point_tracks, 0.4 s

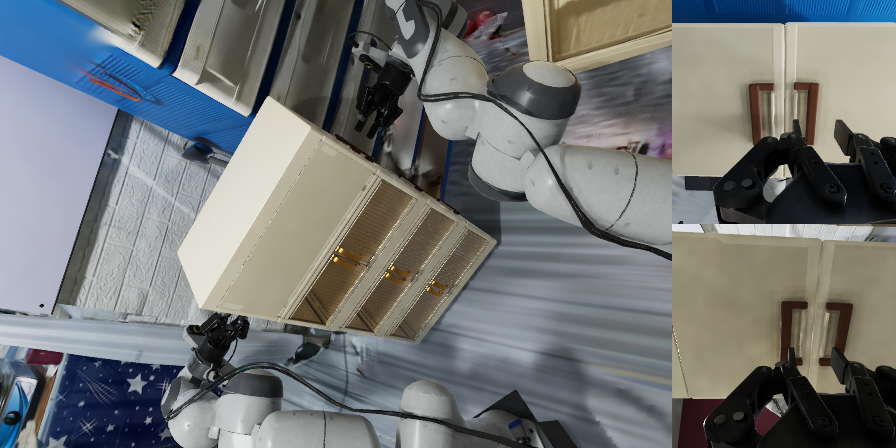R 72 -229 1017, -49 85 22, 69 23 68, 42. L -261 228 1119, 54 -82 -19, -68 -29 -67, 42. Camera 1373, -68 -29 -67
0: (390.4, 85.9, 0.991)
1: (356.9, 125.9, 0.996)
2: (373.2, 135.5, 1.038)
10: (217.6, 342.3, 1.143)
11: (229.6, 306.7, 1.099)
12: (248.6, 310.2, 1.140)

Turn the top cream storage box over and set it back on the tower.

0: (383.1, 83.1, 0.988)
1: (347.3, 121.0, 0.990)
2: (363.9, 132.3, 1.032)
10: (217.7, 342.6, 1.141)
11: (229.5, 307.0, 1.097)
12: (248.6, 310.5, 1.139)
